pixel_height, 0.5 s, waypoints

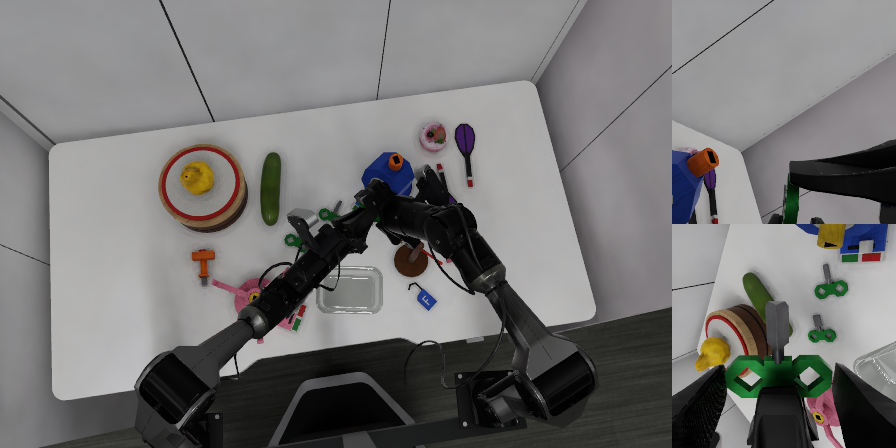R 67 989 305, -48 79 39, 54 61 -58, 62. L 58 993 302, 69 4 72, 46 -79 -40, 14. Camera 1257, 0 96 27, 100 0 0

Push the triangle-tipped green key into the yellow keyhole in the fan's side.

R373209268500500500487 L367211261499499501486
